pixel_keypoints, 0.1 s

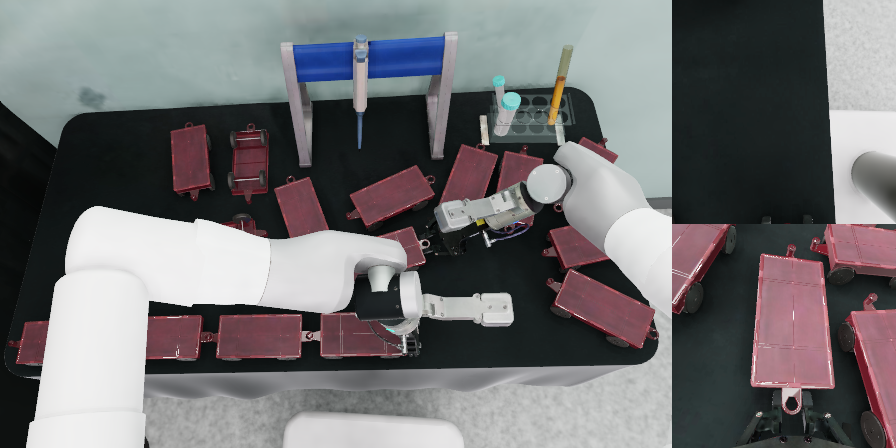R 173 35 900, -66 38 65, -29 -92 25, 18. L 136 191 832, 29 38 88, 0 92 -40, 31. Camera 886, -7 -40 -92

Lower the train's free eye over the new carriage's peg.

R651494478598539482594524477 L566641500578687499577639501
